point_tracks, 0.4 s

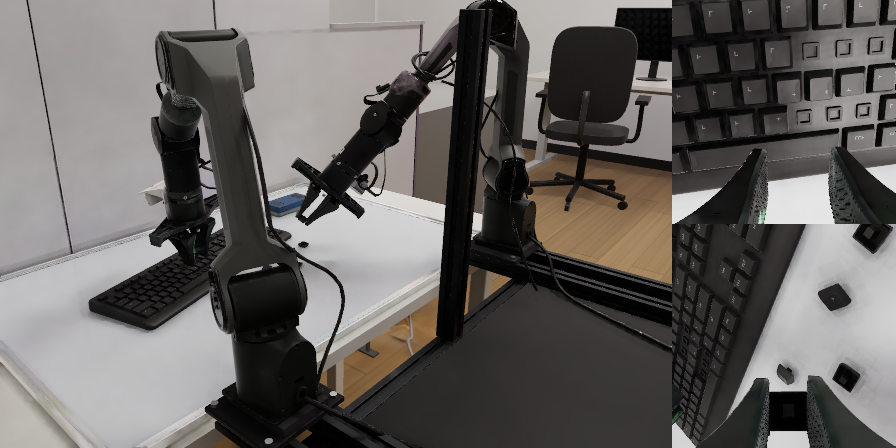R -58 -17 1082, -64 72 28, 77 59 24, 16. L -250 53 990, 2 87 49, 48 -44 76, 26. Camera 480, 0 -93 -36
0: (345.7, 168.6, 1.048)
1: (298.5, 209.5, 1.078)
2: (313.1, 220.6, 1.086)
10: (183.9, 192.7, 0.931)
11: (203.2, 247.7, 1.008)
12: (185.5, 260.3, 0.972)

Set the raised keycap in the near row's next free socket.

0: (334.9, 154.9, 1.059)
1: (289.6, 199.6, 1.069)
2: (301.7, 209.4, 1.068)
10: (185.1, 178.7, 0.902)
11: (216.9, 221.7, 0.999)
12: (199.9, 239.5, 0.973)
